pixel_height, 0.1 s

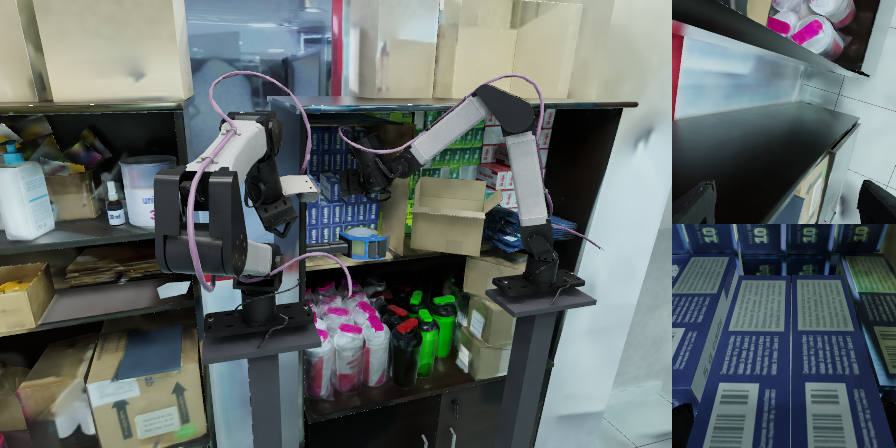R 62 276 1141, -26 34 90, 96 0 28, 81. L -121 280 823, 8 84 54, 46 45 -77, 61. Camera 460, 0 33 95, 100 -1 0

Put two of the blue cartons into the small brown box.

R356188173497499497501 L277222180500500500499
